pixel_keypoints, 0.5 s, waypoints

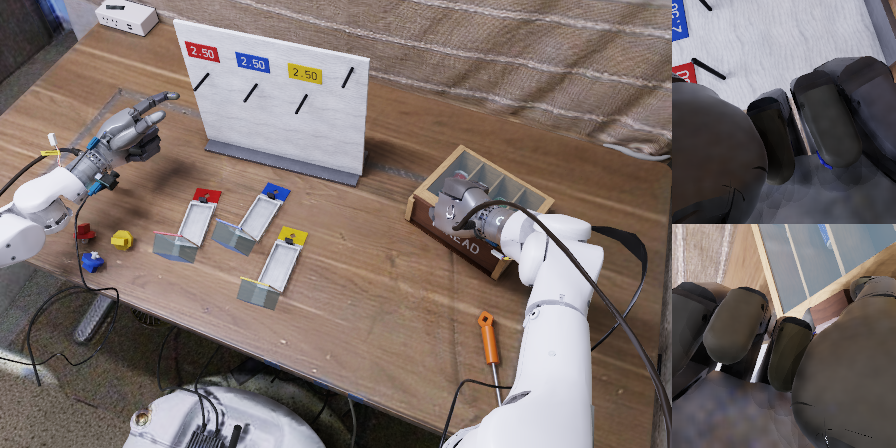R 232 -13 968, 32 4 95, 75 59 -28, 34, tips -14 -146 235, -12 -185 236, 4 -138 136, 28 -137 128, 37 -151 114. L -313 -210 1007, 98 -15 -9, 1 -49 87, 95, tips -67 117 222, -70 226 219, -24 140 125, -1 144 121, 16 150 113. Camera 901, 0 -55 -84

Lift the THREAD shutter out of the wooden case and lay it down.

R620475483623478480632487490
